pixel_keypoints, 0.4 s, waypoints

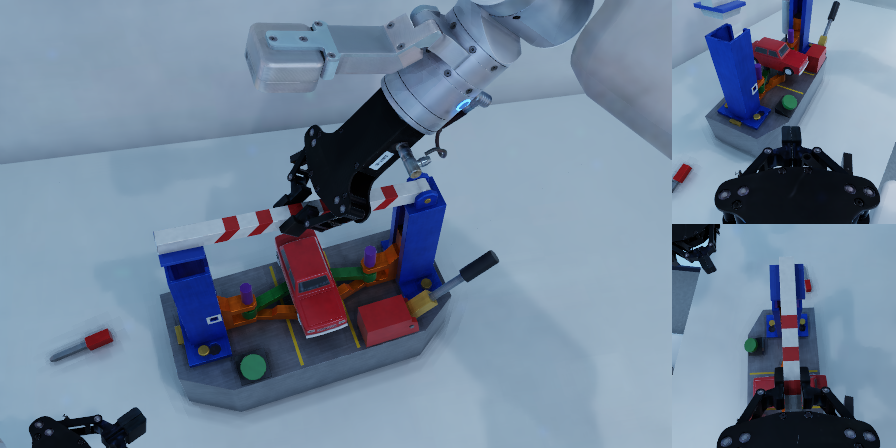R -35 -9 613, -65 58 49, -31 -79 53, 14. L -162 160 581, 67 -43 60, 71 58 -39, 0. Camera 731, 0 -55 -84

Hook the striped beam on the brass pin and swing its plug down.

R550350501462504514455476502 L154903500305813500290787500
